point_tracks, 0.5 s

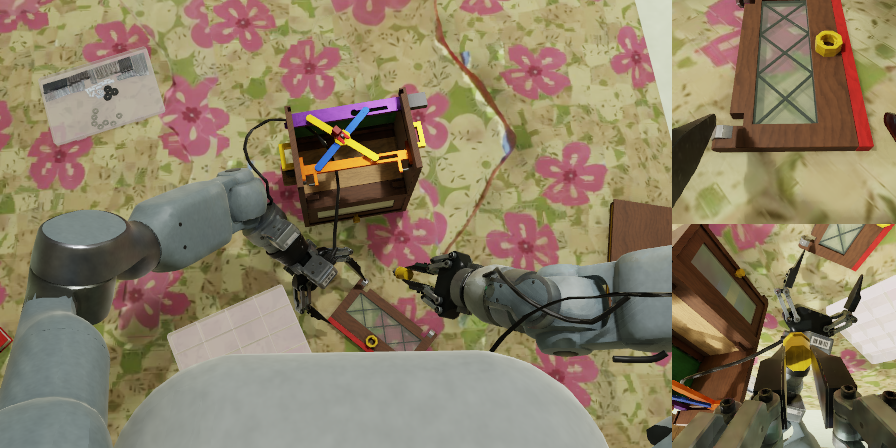R 111 78 963, -50 -6 86, -26 96 -8, 17. L 23 145 1171, 63 63 46, -63 76 -18, 100. Camera 1200, 0 -26 -97
0: (462.0, 286.8, 0.860)
1: (412.1, 263.1, 0.965)
2: (405.9, 286.8, 0.962)
10: (306.2, 263.3, 1.116)
11: (327.7, 327.9, 1.160)
12: (368.3, 277.2, 1.183)

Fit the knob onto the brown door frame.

0: (462.0, 287.7, 0.858)
1: (410.1, 269.7, 0.962)
2: (407.4, 282.6, 0.961)
10: (306.4, 263.9, 1.116)
11: (328.0, 328.6, 1.160)
12: (368.6, 277.5, 1.182)
